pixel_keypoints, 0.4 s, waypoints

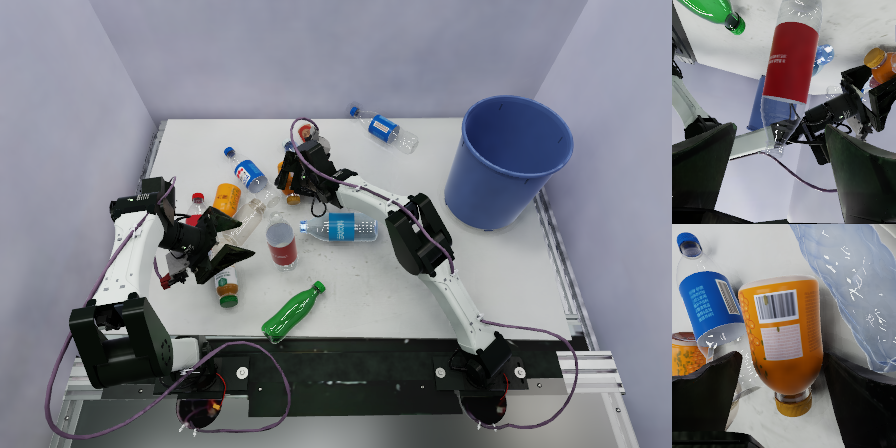R -125 -110 1125, -49 -25 83, 83 16 53, 79. L -202 37 874, 62 27 73, -41 -68 61, 85. Camera 951, 0 -51 -86

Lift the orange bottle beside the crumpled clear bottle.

R476455507441439507470445503 L358503500401500502414554498
